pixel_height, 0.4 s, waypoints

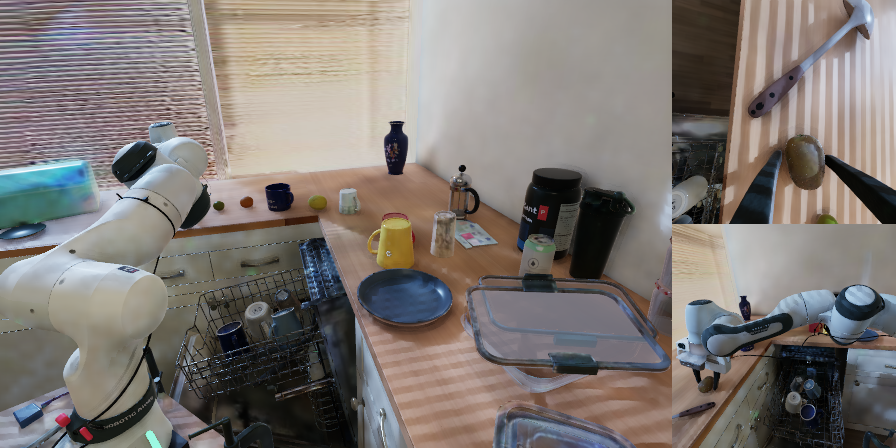R -596 489 1278, -7 97 24, -23 -25 94, 62. Camera 517, -2 40 92, 100 4 0

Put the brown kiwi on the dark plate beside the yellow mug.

R184211031501500500482
